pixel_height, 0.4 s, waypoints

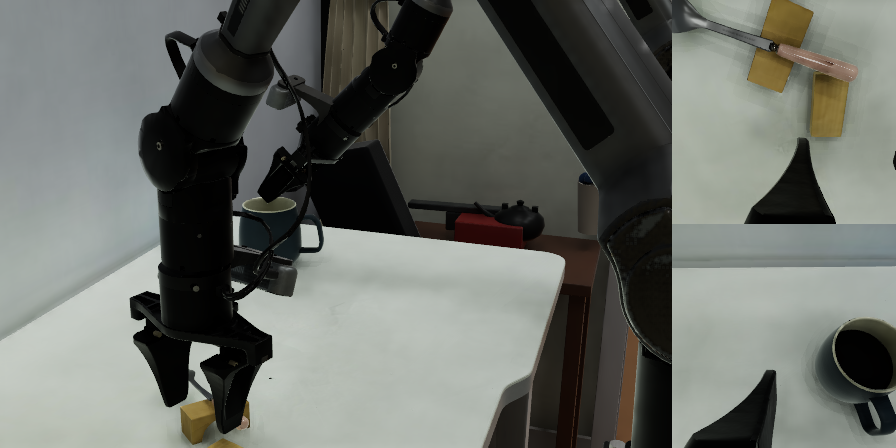R -70 304 1125, -65 72 24, 33 -1 94, 100. L -112 366 644, 0 100 1, 79 1 -61, 57. Camera 439, 0 31 95, 100 0 0

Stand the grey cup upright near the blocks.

R303186119498500496500 L203403073500500500499
